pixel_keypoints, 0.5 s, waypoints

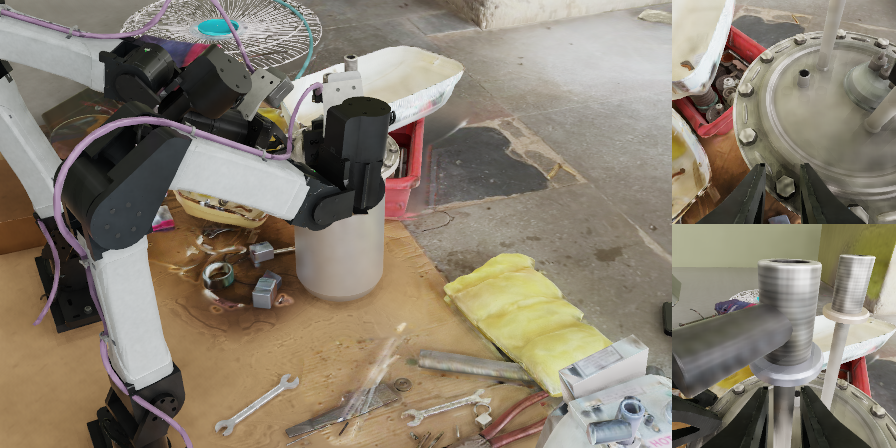R -7 -139 1169, -19 -53 83, 98 -15 13, 17. L -78 -113 1213, 67 14 73, 61 46 -65, 19. Camera 859, 0 -82 -58

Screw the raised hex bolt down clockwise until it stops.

R512407502486349502500345501 L378349501452389497445381488
